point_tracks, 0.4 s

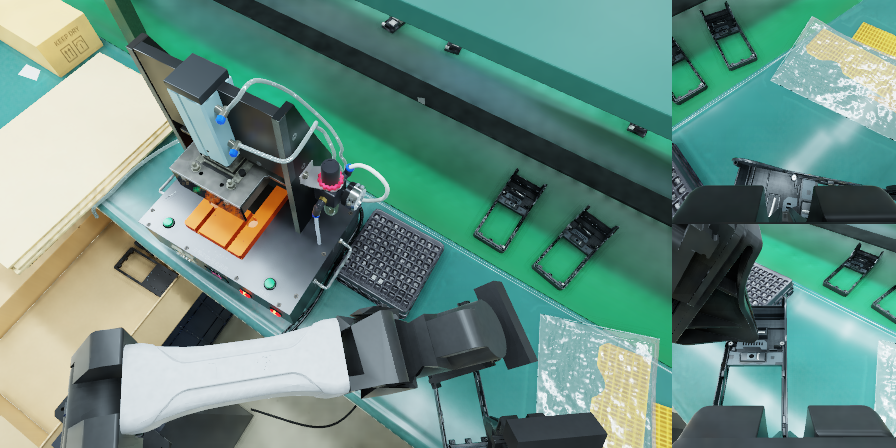R 215 282 558, -8 -44 90, 100 -6 6, 3. L 167 187 589, 67 16 73, 26 87 -42, 4. Camera 745, 0 -44 -90
0: (535.1, 520.8, 0.451)
1: (482.0, 426.8, 0.558)
2: (498.3, 425.4, 0.559)
10: (405.8, 358.2, 0.502)
11: (452.9, 359.3, 0.584)
12: (446.8, 342.8, 0.594)

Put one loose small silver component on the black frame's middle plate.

0: (535.1, 520.8, 0.451)
1: (483.1, 426.7, 0.558)
2: (497.1, 425.5, 0.559)
10: (405.3, 359.2, 0.502)
11: (451.6, 358.9, 0.586)
12: (446.5, 345.2, 0.594)
